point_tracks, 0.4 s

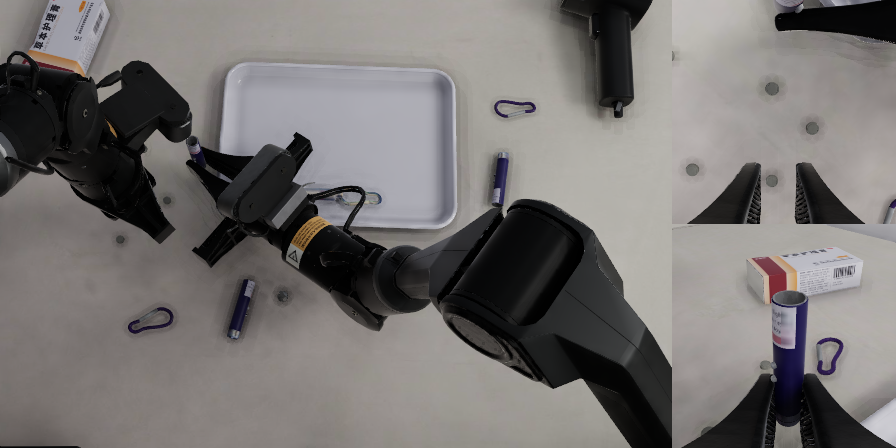R -137 -62 873, -78 -51 37, 62 -74 27, 12. L -201 -29 827, 8 26 96, 69 68 -24, 15. Camera 856, 1 -33 -94
0: (291.9, 223.4, 0.829)
1: (194.8, 175.9, 0.869)
2: (214.8, 154.0, 0.878)
10: (88.0, 152.9, 0.712)
11: (143.5, 206.5, 0.823)
12: (121.2, 182.6, 0.832)

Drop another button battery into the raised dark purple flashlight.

0: (292.0, 223.6, 0.829)
1: (196.4, 174.1, 0.870)
2: (213.2, 155.8, 0.877)
10: (70.4, 203.0, 0.763)
11: (126.7, 250.8, 0.873)
12: (107.3, 219.9, 0.884)
